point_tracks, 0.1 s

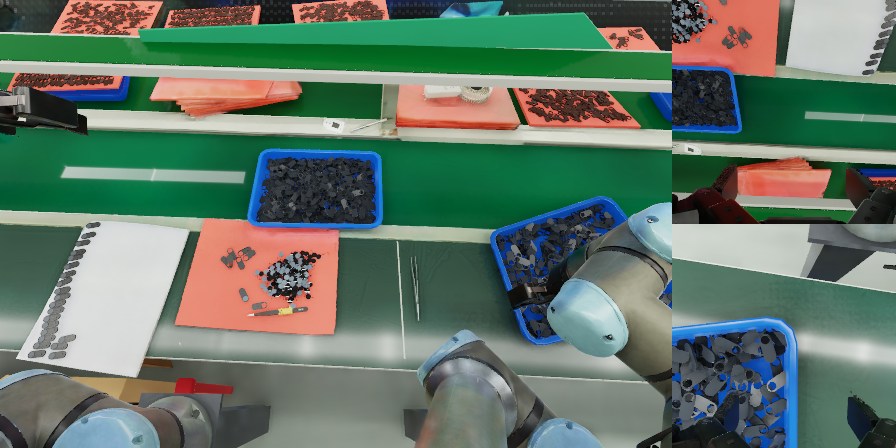R 388 152 654, 1 46 89, -100 9 -3, 87. L -368 -125 430, 1 -5 100, -100 1 1, 87. Camera 755, -1 -46 -89
0: (573.0, 283.5, 0.548)
1: (561.9, 299.6, 0.656)
2: (508.3, 304.8, 0.653)
10: (-62.4, 94.8, 0.311)
11: (7.5, 127.0, 0.431)
12: (90.8, 125.9, 0.430)

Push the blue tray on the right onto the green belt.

0: (621.2, 296.8, 0.539)
1: (600.9, 309.4, 0.649)
2: (548.0, 317.7, 0.643)
